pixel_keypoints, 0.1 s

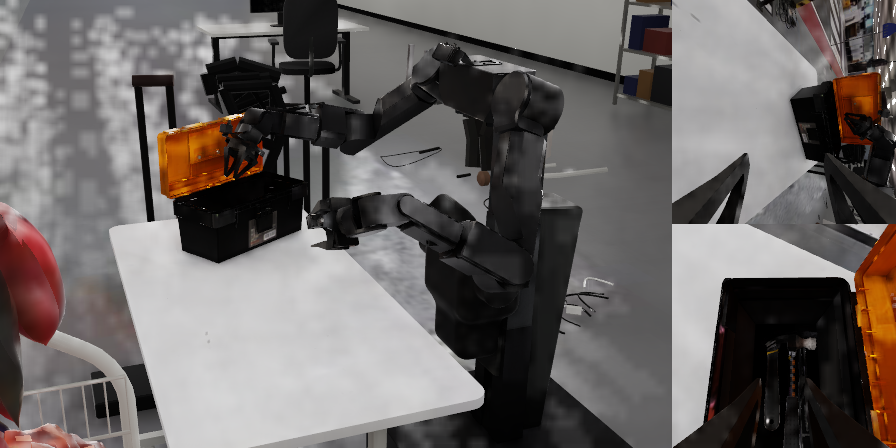R -282 -136 2176, -40 89 -21, -77 -21 60, 33. L -46 15 1708, -72 22 65, -17 -97 15, 59. Camera 822, 0 -94 -34

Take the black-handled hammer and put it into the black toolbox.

R416367501406427501390422503 L520491500475481500481539500
